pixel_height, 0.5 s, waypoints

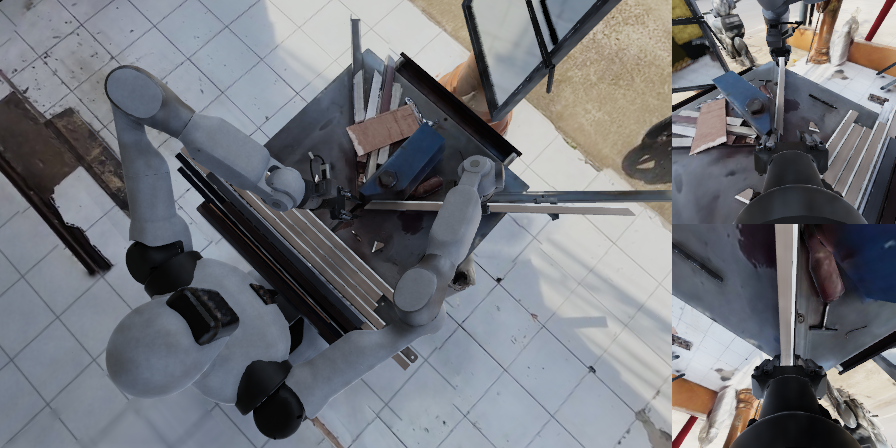R 456 1164 287, 39 92 -2, 3 0 100, 28. L 68 1102 265, 65 76 1, 1 0 -100, 42. Camera 1219, 0 98 20, 100 0 0

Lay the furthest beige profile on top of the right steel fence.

R483204053500504501472 L354210115500499503500
